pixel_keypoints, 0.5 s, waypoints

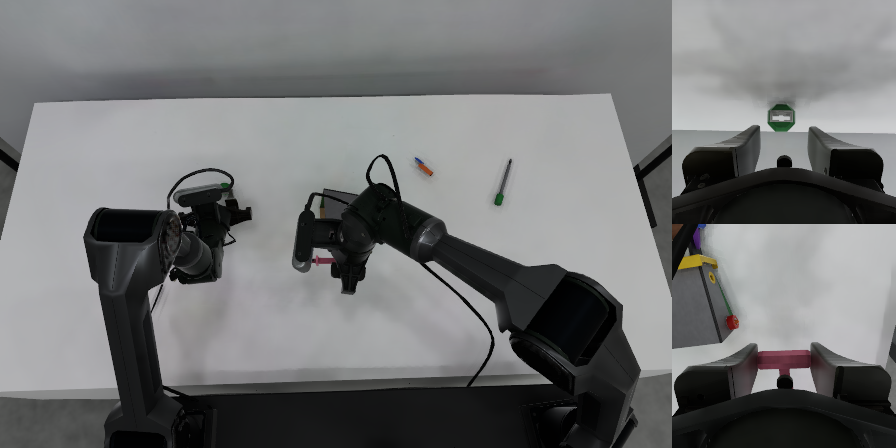R 13 61 823, -15 34 93, -9 93 -36, 43. L -244 -58 1015, -5 -59 80, -100 8 0, 40. Camera 954, -2 -38 -93

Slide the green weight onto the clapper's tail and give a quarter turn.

R520521500508546491507562510 L376509500370458499401455499
